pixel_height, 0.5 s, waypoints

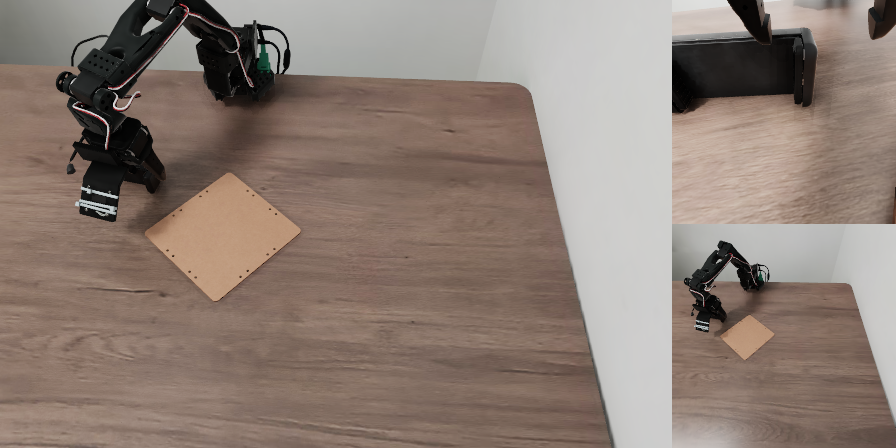R -250 581 499, 6 99 14, 95 -2 -30, 36. Camera 629, 1 81 58, 100 -1 0

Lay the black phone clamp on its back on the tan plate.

R150180027504500498501
